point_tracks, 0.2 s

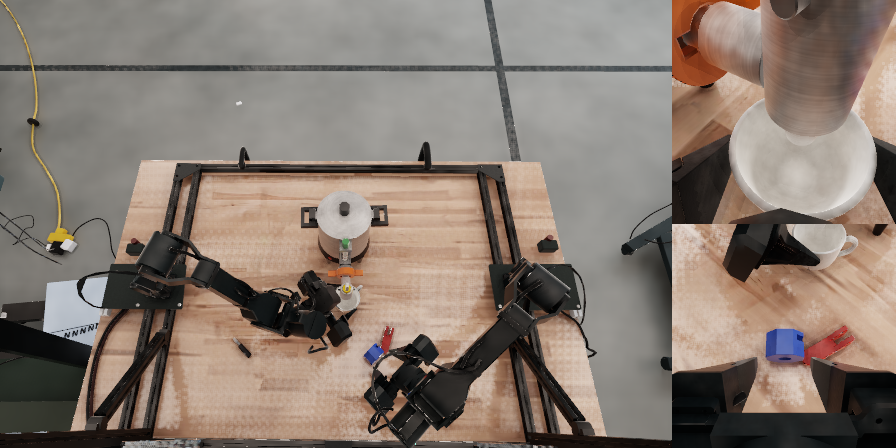R 111 316 909, -43 -6 90, 73 -62 31, 49. L 23 190 994, 74 -18 65, 52 76 -39, 68. Camera 1017, -1 -45 -89
0: (416.2, 383.4, 0.801)
1: (373.8, 372.2, 0.898)
2: (394.3, 350.6, 0.919)
10: (307.4, 315.0, 0.916)
11: (354.5, 314.2, 0.976)
12: (335.9, 285.0, 1.011)

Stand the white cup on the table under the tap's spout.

0: (411.2, 379.9, 0.816)
1: (369.9, 369.3, 0.913)
2: (390.4, 348.1, 0.935)
10: (307.5, 315.0, 0.916)
11: (355.9, 316.2, 0.974)
12: (334.8, 283.2, 1.013)
